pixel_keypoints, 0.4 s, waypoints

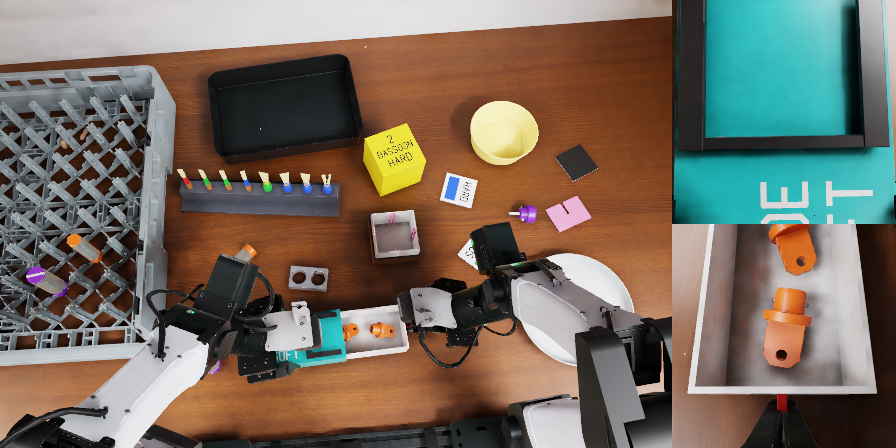R 124 162 887, -67 36 66, -13 -92 37, 4. L -73 185 876, 51 25 82, 14 92 -37, 75. Camera 915, -1 -36 -93

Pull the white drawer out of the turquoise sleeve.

R648618500587655503584638500 L404665500455701509452650491
